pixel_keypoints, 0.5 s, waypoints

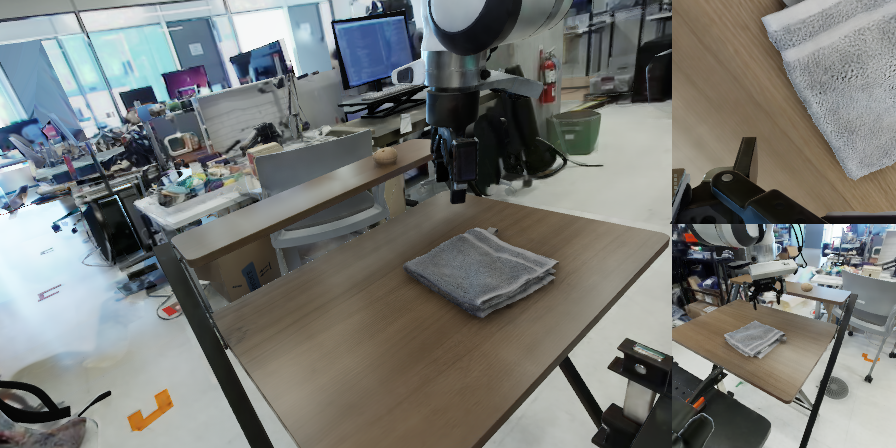R 187 -52 613, 11 88 46, 2 46 -89, 88. Camera 361, -21 -89 -40

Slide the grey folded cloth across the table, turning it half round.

R635417452614510449670544440
